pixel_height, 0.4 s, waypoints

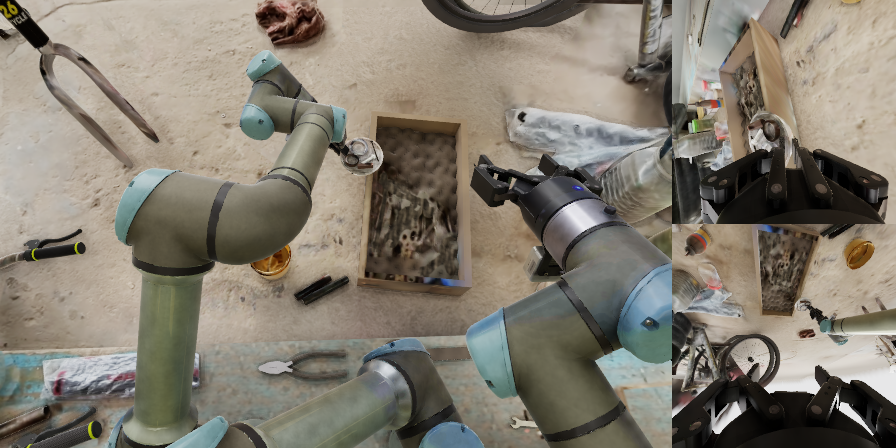R 262 522 315, -7 56 83, -100 -6 -4, 88. L 41 986 620, 60 77 -21, -72 64 29, 14. Camera 1140, 2 92 38, 100 -3 0

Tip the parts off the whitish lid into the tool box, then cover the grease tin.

R511161618 L372149163510500529486
